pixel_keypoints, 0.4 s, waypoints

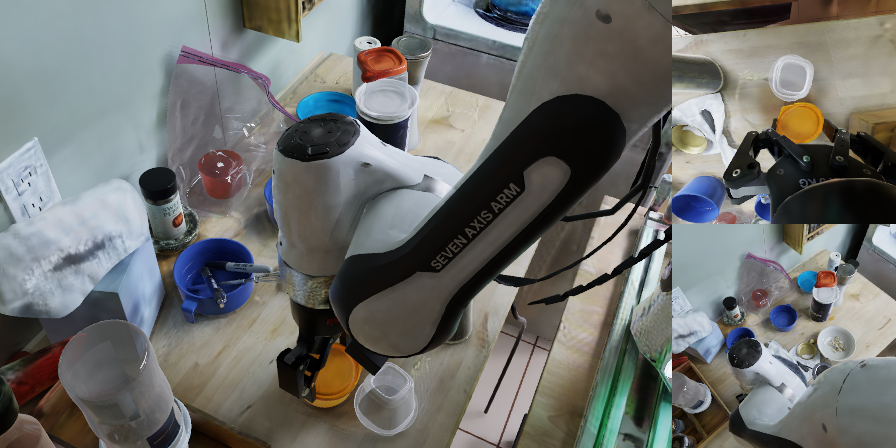R -9 174 769, 1 72 69, -57 58 -59, 80. Camera 713, 1 -70 -71

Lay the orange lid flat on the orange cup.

R491629507506693494477746525
